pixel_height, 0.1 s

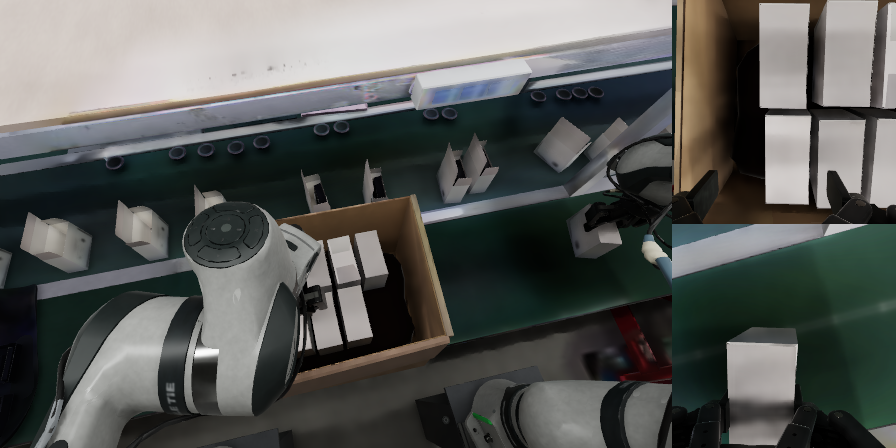R 628 701 344, 0 100 2, 100 1 -8, 49. L -92 594 115, 0 100 0, 98 0 20, 89. Camera 852, 0 89 45, 100 0 0

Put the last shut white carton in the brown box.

R599229160498502500499 L284317258500500500499
